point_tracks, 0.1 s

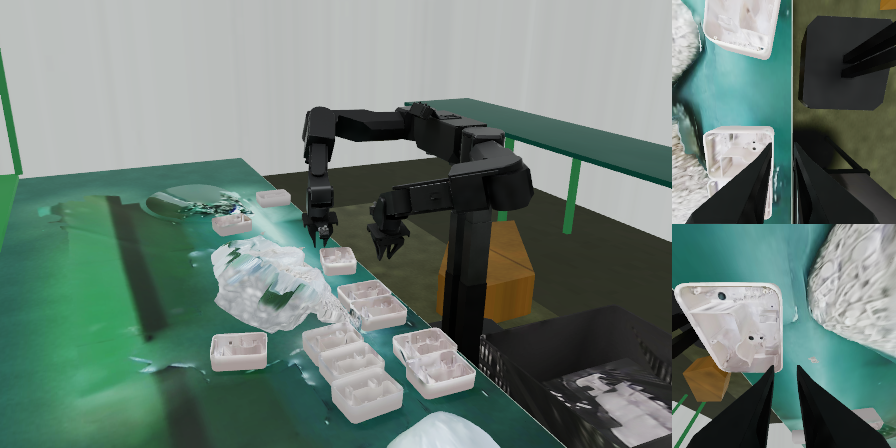R -50 60 1851, -2 87 50, -99 6 -15, 26. L 132 86 1678, -9 82 56, 93 -12 34, 25. Camera 765, 0 -94 -34
0: (319.8, 208.8, 1.791)
1: (326.8, 243.2, 1.854)
2: (311.8, 244.2, 1.847)
10: (390.4, 219.2, 1.611)
11: (391.6, 254.2, 1.686)
12: (376.7, 256.6, 1.671)

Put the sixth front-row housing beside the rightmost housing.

0: (320.1, 211.3, 1.794)
1: (327.2, 245.6, 1.857)
2: (312.1, 246.5, 1.851)
10: (390.4, 219.2, 1.611)
11: (391.7, 254.2, 1.686)
12: (376.6, 256.6, 1.671)
